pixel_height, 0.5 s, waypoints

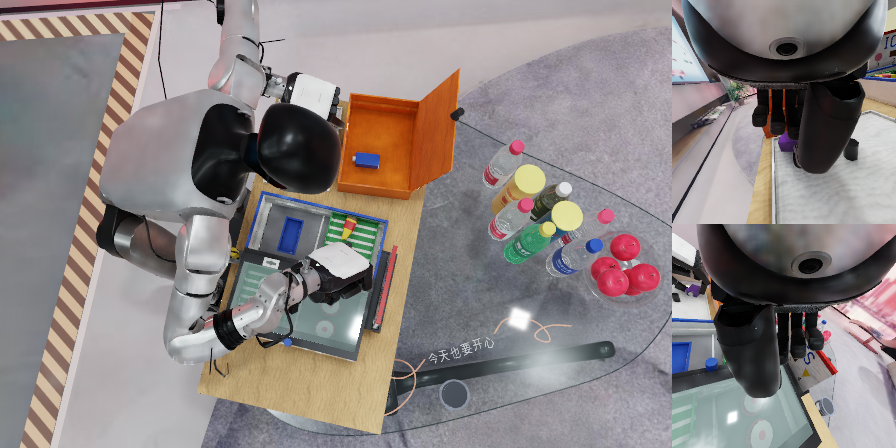R 20 1161 191, 8 95 -29, 66 17 73, 31, tips 6 91 209, -10 169 199, -14 78 131, -32 79 122, -52 87 116. L -22 1263 607, 3 98 -19, -91 10 40, 29, tips -57 -93 195, -71 -170 185, -50 -79 119, -66 -79 108, -83 -83 96. Camera 1457, 0 96 27, 100 0 0

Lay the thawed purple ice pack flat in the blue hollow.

R344287296500500500506t500501500i500500500l500500500 L321127235500516498471i500500500m500500500r500500500l500500500
